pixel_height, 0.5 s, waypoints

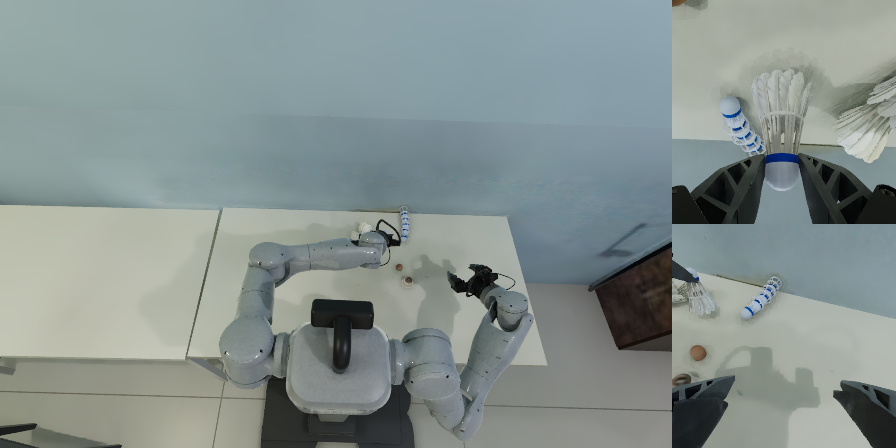R 457 1112 496, -24 58 78, 95 -2 31, 79. L 208 1152 662, 31 71 63, -95 16 28, 22. Camera 1245, 2 85 52, 100 -2 0

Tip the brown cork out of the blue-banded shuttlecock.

L385235074506512517489
